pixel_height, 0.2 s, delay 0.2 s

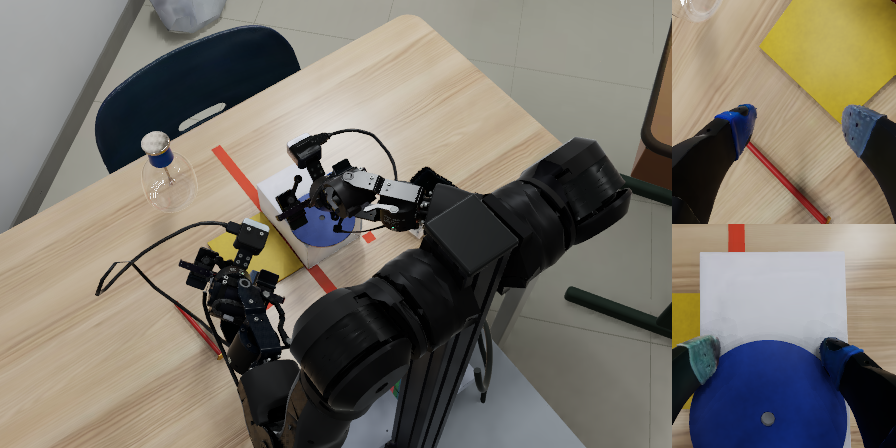R -50 1061 700, -36 78 51, 82 1 57, 69. L -167 1065 558, -16 75 64, 91 36 -20, 59. Camera 1150, 0 86 52, 100 0 0

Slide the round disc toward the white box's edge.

R307192098494501495501 L234267070490481473501
